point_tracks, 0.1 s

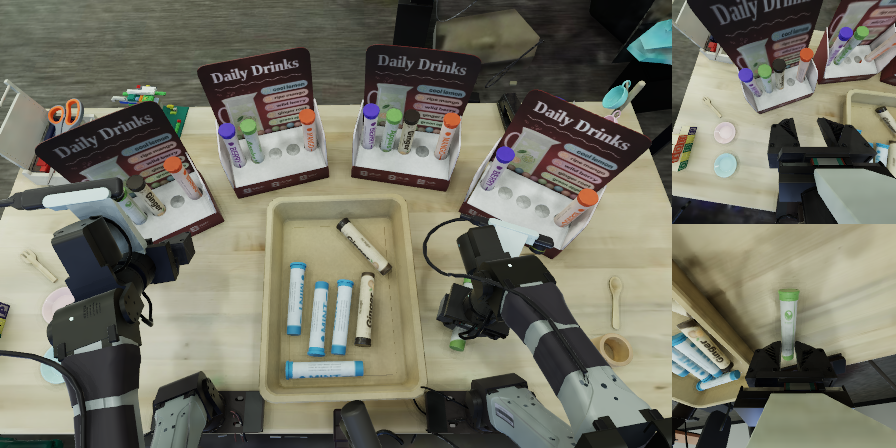R 240 200 795, 3 44 90, 94 30 -18, 27. L -306 28 720, -9 -33 94, 99 -14 5, 49. Camera 844, -2 -43 -90
0: (478.9, 312.6, 0.688)
1: (449.4, 324.4, 0.800)
2: (473.7, 332.7, 0.791)
10: (134.1, 270.3, 0.608)
11: (179.4, 237.6, 0.722)
12: (139.3, 243.1, 0.719)

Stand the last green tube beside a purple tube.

0: (477.1, 311.1, 0.698)
1: (451.1, 323.8, 0.808)
2: (466.6, 329.0, 0.803)
10: (134.1, 270.4, 0.608)
11: (179.7, 237.8, 0.722)
12: (139.1, 243.4, 0.719)
